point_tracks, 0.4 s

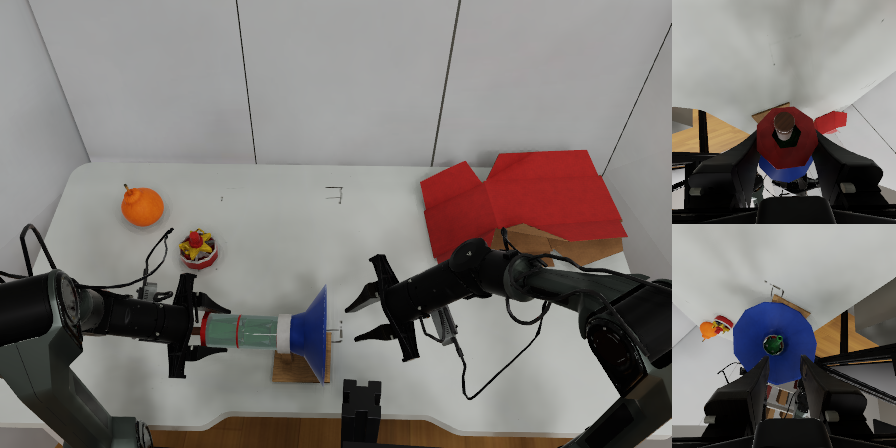R 37 155 934, -70 42 57, 29 90 -32, 40. L -195 178 991, 68 24 70, 5 -96 29, 56. Camera 980, 0 -62 -79
0: (419.5, 295.4, 0.865)
1: (354.1, 304.6, 0.943)
2: (365.6, 340.9, 0.924)
10: (155.1, 321.5, 0.907)
11: (221.4, 307.8, 1.002)
12: (216.7, 353.7, 0.980)

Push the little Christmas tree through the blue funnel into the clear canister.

0: (417.7, 290.8, 0.851)
1: (349.7, 303.1, 0.924)
2: (370.0, 336.4, 0.921)
10: (155.1, 321.5, 0.907)
11: (220.1, 320.0, 0.996)
12: (218.0, 341.1, 0.986)
